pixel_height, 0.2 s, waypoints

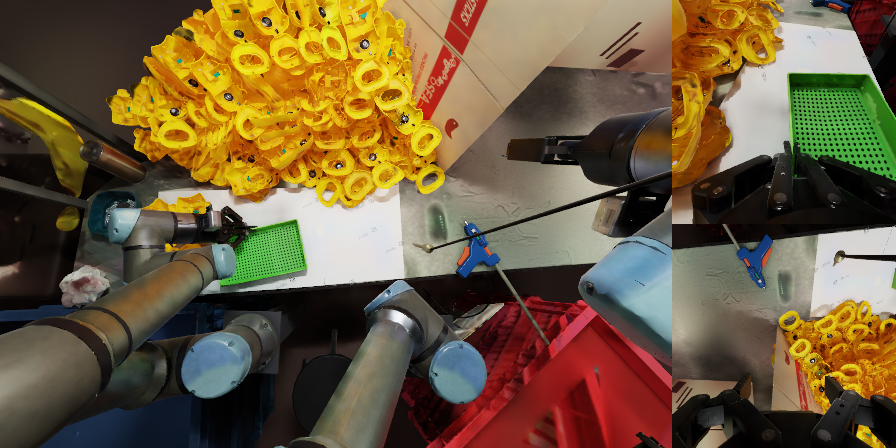R 302 381 194, 0 88 47, -100 -1 1, 88. L -263 775 145, 62 78 12, 20 -1 -98, 4. Camera 810, -2 98 20, 100 2 0

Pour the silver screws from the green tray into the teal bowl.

L251230035500500500499
